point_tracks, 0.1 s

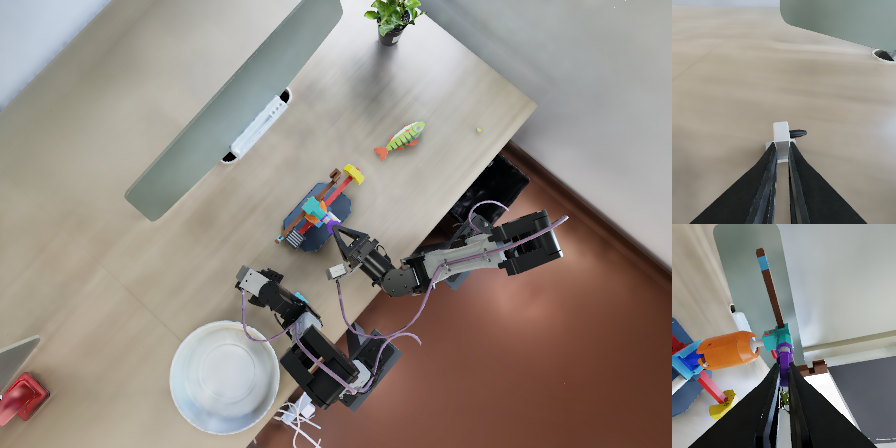R 3 14 933, -73 -68 7, 15 -26 -95, 8. L -247 141 1132, -74 -39 55, 52 -85 9, 10. Camera 1176, 0 -10 -100
0: (375.7, 266.2, 0.924)
1: (336.3, 231.7, 0.946)
2: (338.1, 228.8, 0.920)
10: (275.7, 295.4, 1.066)
11: (250.2, 269.8, 1.133)
12: (244.4, 279.1, 1.130)

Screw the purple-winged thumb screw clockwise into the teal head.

0: (375.5, 265.6, 0.925)
1: (334.8, 232.4, 0.939)
2: (339.0, 227.4, 0.926)
10: (275.7, 295.4, 1.066)
11: (249.2, 271.4, 1.132)
12: (245.4, 277.6, 1.131)
